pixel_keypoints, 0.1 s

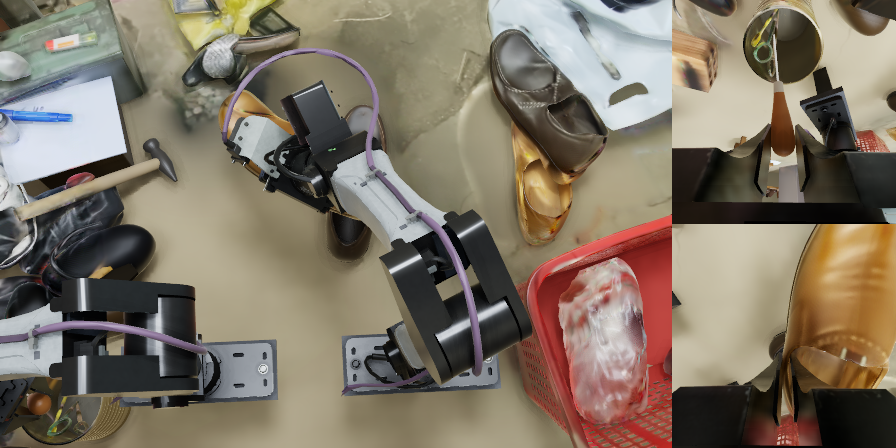R -45 -45 1081, -44 6 90, 35 -91 23, 8. L -364 213 928, 3 28 96, 46 -85 23, 26. Camera 1245, 0 -26 -97

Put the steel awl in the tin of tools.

R505441504464469504469451503 L156752500205748497196771504
